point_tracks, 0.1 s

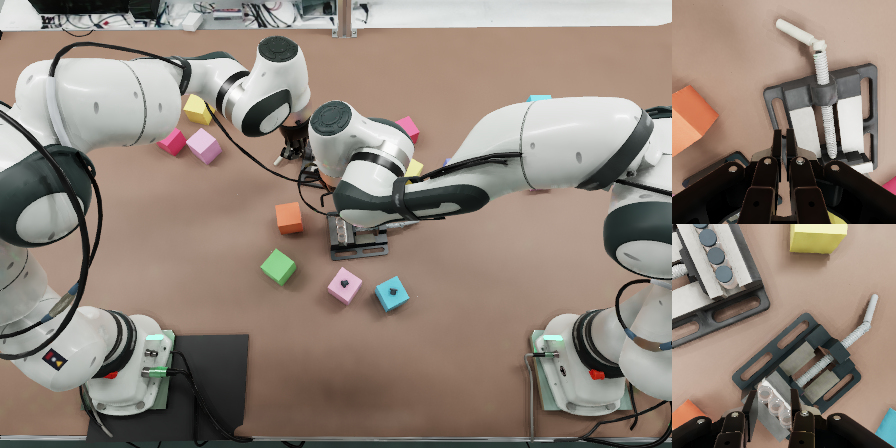R 29 -52 985, 11 34 94, 83 48 -27, 30. L -88 -181 1039, 3 35 94, 42 -85 30, 7. Camera 1035, -1 -36 -93
0: (343.6, 180.6, 0.873)
1: (339.4, 197.5, 0.992)
2: (357.0, 207.4, 0.979)
10: (295.2, 125.3, 0.926)
11: (303.6, 148.4, 1.043)
12: (298.9, 156.8, 1.035)

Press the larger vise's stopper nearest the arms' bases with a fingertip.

0: (344.3, 196.5, 0.849)
1: (339.6, 212.3, 0.968)
2: (356.7, 224.2, 0.953)
10: (314.3, 125.4, 0.932)
11: (319.5, 148.8, 1.048)
12: (315.1, 157.1, 1.040)
